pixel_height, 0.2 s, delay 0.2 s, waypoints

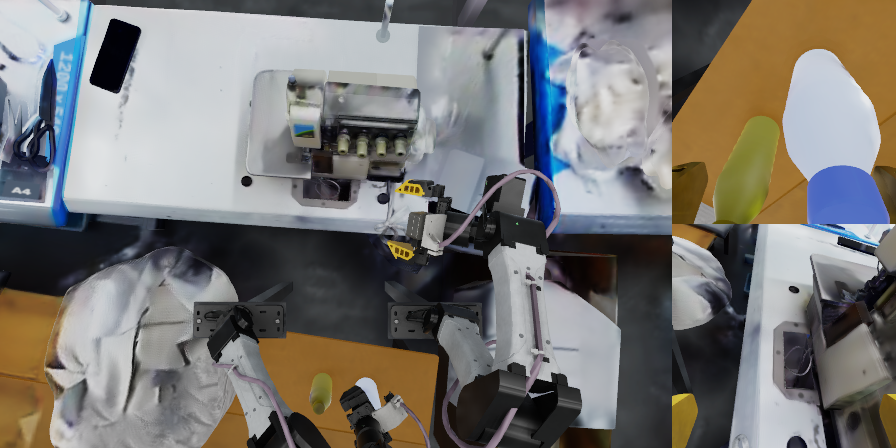R 106 697 58, -90 39 21, 11 -27 96, 94. L 57 955 -399, -2 100 6, 53 6 -85, 86. Camera 1166, -1 100 7, 100 1 0

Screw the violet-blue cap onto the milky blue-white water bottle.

R398218468500500501499 L370422253496500497508
